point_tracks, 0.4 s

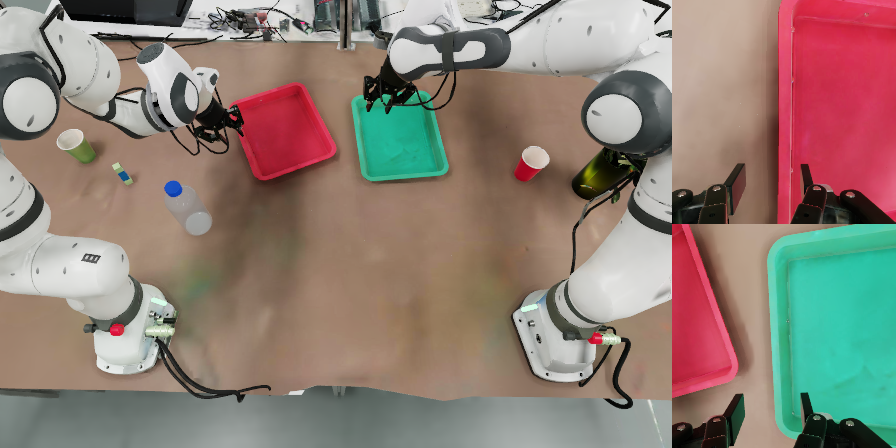R 116 -318 1098, -25 45 86, 96 4 27, 50. L -304 -258 1184, 28 31 91, 87 -48 -10, 49. Camera 1034, -1 -43 -90
0: (395.0, 74.6, 0.995)
1: (366.2, 106.6, 1.089)
2: (390.2, 109.5, 1.107)
10: (210.4, 114.1, 1.075)
11: (243.0, 131.0, 1.181)
12: (223.2, 142.7, 1.188)

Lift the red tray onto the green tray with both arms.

0: (367.9, 86.9, 1.035)
1: (341.0, 116.3, 1.126)
2: (364.0, 119.4, 1.147)
10: (212.1, 112.8, 1.075)
11: (245.1, 129.2, 1.180)
12: (225.3, 141.0, 1.188)
